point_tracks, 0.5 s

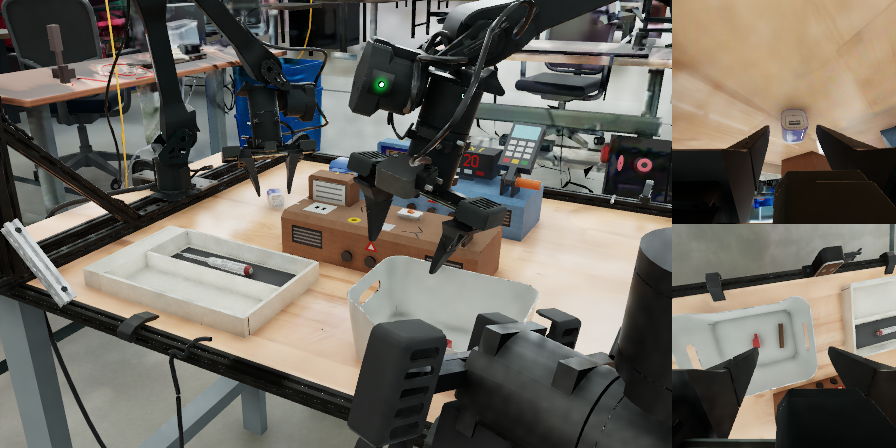R 79 26 715, -25 90 34, -76 -41 51, 79. L -119 -67 1196, 13 98 -11, 97 -11 22, 51. Camera 426, -1 -92 -38
0: (437.1, 147.5, 0.674)
1: (441.3, 265.8, 0.690)
2: (370.7, 229.2, 0.740)
10: (266.1, 128.2, 1.210)
11: (292.0, 187.1, 1.204)
12: (255.1, 190.5, 1.188)

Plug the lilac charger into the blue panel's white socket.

0: (437.0, 147.4, 0.674)
1: (441.5, 265.9, 0.689)
2: (370.4, 229.0, 0.740)
10: (267.6, 134.7, 1.209)
11: (292.1, 193.8, 1.202)
12: (257.6, 197.1, 1.188)
